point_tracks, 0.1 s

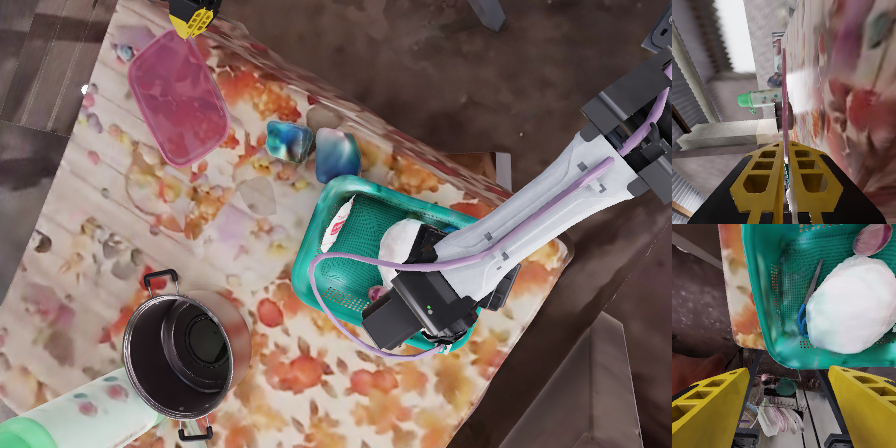R 177 49 789, 34 -6 94, -88 -37 30, 80. L -249 -320 961, -38 87 32, 41 -15 90, 2. Camera 696, -38 10 -92
0: (452.4, 272.7, 0.677)
1: (501.6, 275.0, 0.774)
2: (432.2, 246.2, 0.804)
10: (208.3, -42.6, 0.922)
11: (190.1, 31.9, 0.971)
12: (181.4, 29.9, 0.951)

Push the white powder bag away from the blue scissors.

0: (451.4, 275.3, 0.687)
1: (495.4, 276.7, 0.787)
2: (433.2, 254.5, 0.814)
10: (208.3, -42.6, 0.922)
11: (189.6, 31.8, 0.970)
12: (181.8, 30.0, 0.952)
